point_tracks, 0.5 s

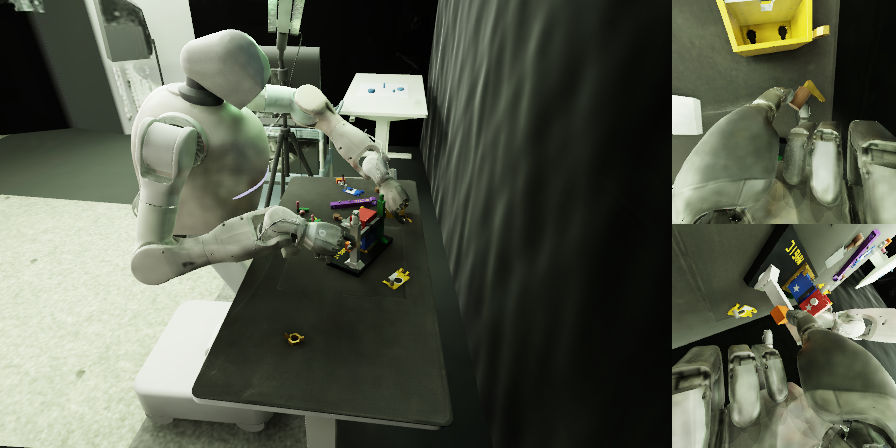R 18 64 1174, 40 39 83, -79 -31 52, 35, tips -54 -73 197, -51 -116 196, -28 -80 96, -7 -84 89, 10 -90 78. L 237 -25 1484, 42 54 72, 52 51 -69, 16, tips -41 81 192, -40 105 191, -25 77 97, -6 79 93, 13 85 83. Camera 816, 0 -85 -53
0: (324.9, 230.3, 1.074)
1: (349.6, 248.9, 1.159)
2: (334.6, 242.6, 1.188)
3: (-0.054, -0.073, 0.197)
4: (-0.051, -0.116, 0.196)
5: (-0.028, -0.080, 0.096)
6: (-0.007, -0.084, 0.089)
7: (0.010, -0.090, 0.078)
10: (389.0, 198.3, 1.397)
11: (402.7, 219.7, 1.471)
12: (396.6, 214.9, 1.496)
13: (-0.041, 0.081, 0.192)
14: (-0.040, 0.105, 0.191)
15: (-0.025, 0.077, 0.097)
16: (-0.006, 0.079, 0.093)
17: (0.013, 0.085, 0.083)

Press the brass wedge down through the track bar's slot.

0: (324.9, 230.4, 1.074)
1: (350.0, 249.0, 1.159)
2: (334.3, 242.5, 1.189)
10: (390.8, 196.0, 1.395)
11: (401.5, 218.2, 1.473)
12: (397.6, 216.0, 1.487)
